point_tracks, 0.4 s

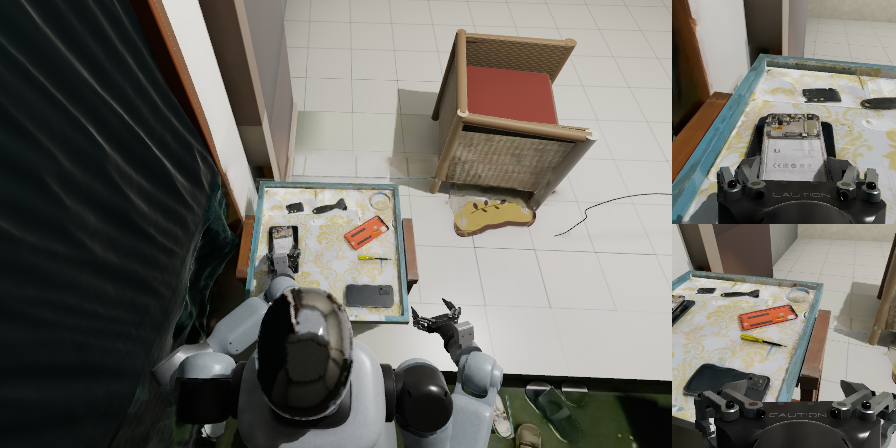R 277 240 1200, -22 -40 89, 97 -21 15, 101. L -192 81 1440, -12 -43 90, 99 -13 7, 75. Camera 1332, 0 -49 -87
0: (445.3, 327.6, 1.093)
1: (408.2, 307.5, 1.192)
2: (445.2, 298.2, 1.209)
10: (283.6, 263.1, 1.333)
11: (296.4, 244.3, 1.444)
12: (270.7, 247.9, 1.437)

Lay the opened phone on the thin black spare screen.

10: (283.2, 264.1, 1.337)
11: (299.5, 244.9, 1.449)
12: (266.6, 249.4, 1.440)
